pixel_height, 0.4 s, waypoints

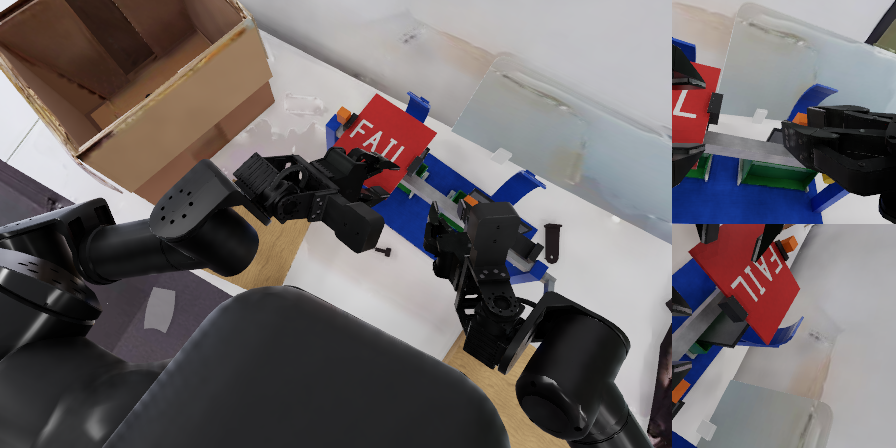R 175 651 152, -5 60 80, 100 0 6, 35. L 76 648 204, 75 62 25, -28 64 -72, 41. Camera 966, 0 98 20, 100 0 0

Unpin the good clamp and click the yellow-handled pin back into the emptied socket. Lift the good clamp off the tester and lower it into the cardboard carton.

R454243268519538494501 L420178325463518509509
